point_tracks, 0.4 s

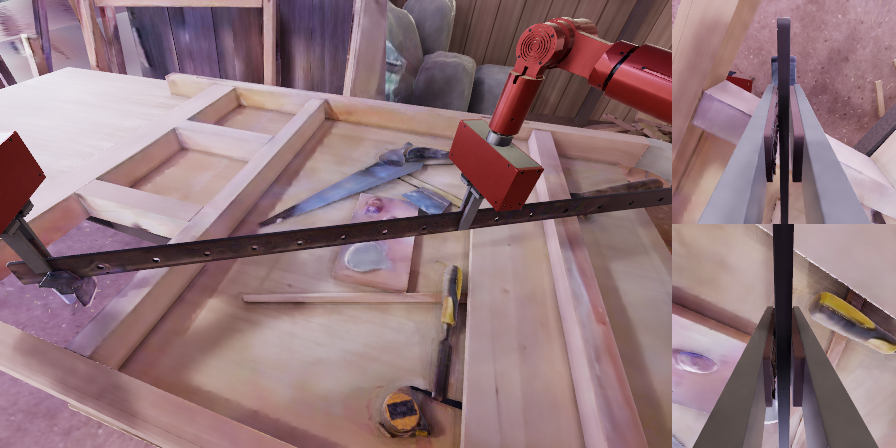R 242 -4 610, -6 74 67, 20 66 -72, 5. L -437 57 475, -5 74 67, -20 -67 72, 5. Base. Camera 532, 0 -73 -68
0: (486.4, 167.9, 0.530)
1: (459.7, 217.7, 0.619)
2: (466.3, 226.5, 0.600)
10: (-13.4, 198.1, 0.394)
11: (45.6, 255.9, 0.484)
12: (37.8, 268.8, 0.466)
base: (0.000, 0.000, 0.000)

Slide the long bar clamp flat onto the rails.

0: (487.3, 168.4, 0.526)
1: (460.6, 219.2, 0.614)
2: (465.8, 226.2, 0.599)
10: (-13.2, 198.1, 0.394)
11: (44.9, 257.2, 0.482)
12: (38.7, 267.4, 0.468)
base: (0.013, 0.014, -0.015)
